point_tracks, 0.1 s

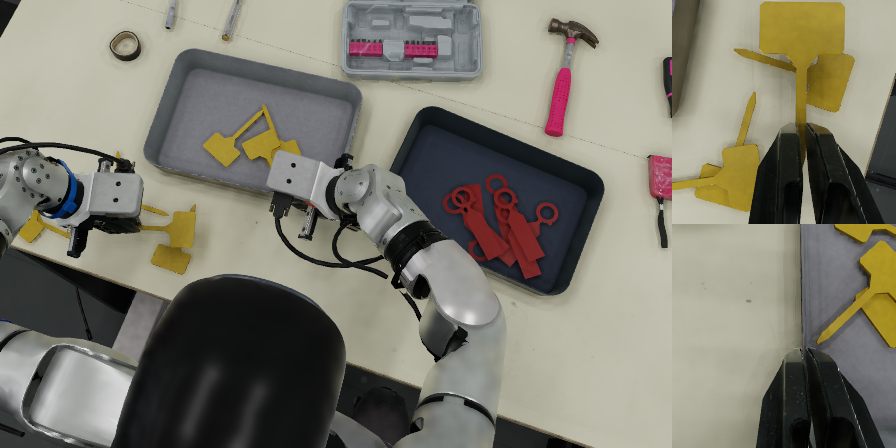R -54 -33 943, -59 1 80, 26 -95 20, 3. L -255 2 914, 48 30 82, -5 95 -32, 5. Camera 925, 0 -31 -95
0: (350.8, 195.0, 0.847)
1: (292.1, 206.8, 0.941)
2: (296.8, 190.3, 0.946)
10: (57.4, 193.8, 0.815)
11: (132.1, 234.8, 0.910)
12: (134.8, 216.2, 0.918)

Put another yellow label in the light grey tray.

0: (351.0, 195.1, 0.847)
1: (292.4, 205.9, 0.941)
2: (296.5, 191.4, 0.945)
10: (64.7, 178.7, 0.809)
11: (141.5, 211.3, 0.908)
12: (140.5, 196.5, 0.914)
